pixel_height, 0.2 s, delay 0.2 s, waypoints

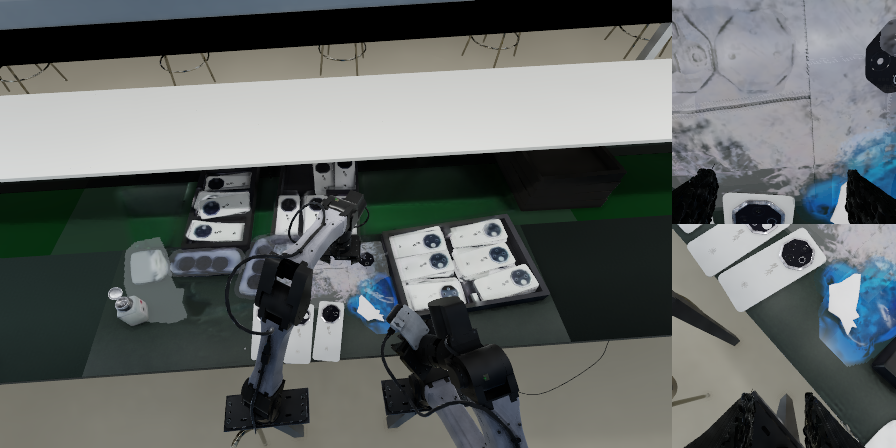R 123 781 217, -47 81 35, 63 3 78, 26. L -4 907 493, 0 100 1, 100 1 -5, 64. Camera 999, -2 82 57, 100 2 0

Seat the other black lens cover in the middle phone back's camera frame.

R389350202500502499499 L350255088499522505501
